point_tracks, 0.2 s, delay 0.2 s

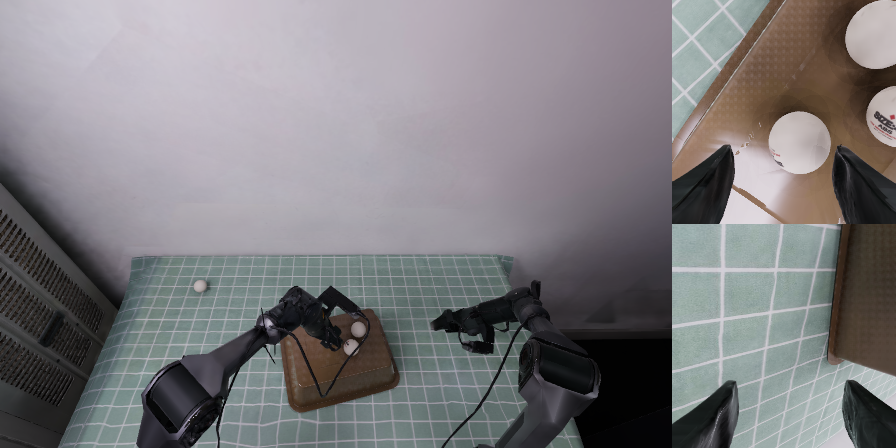R 292 283 910, -64 42 65, -77 -30 -57, 56. L -32 274 849, 16 51 85, 76 49 -44, 55. Camera 950, 2 -68 -73
0: (482.7, 316.7, 0.833)
1: (450.1, 328.7, 0.932)
2: (434.0, 325.4, 0.889)
10: (313.3, 318.6, 0.748)
11: (334.7, 340.4, 0.833)
12: (312.9, 321.9, 0.866)

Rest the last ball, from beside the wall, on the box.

0: (482.7, 316.8, 0.833)
1: (450.3, 328.8, 0.932)
2: (434.0, 325.4, 0.889)
10: (267.2, 294.6, 0.762)
11: (290.7, 317.3, 0.852)
12: (269.4, 300.5, 0.880)
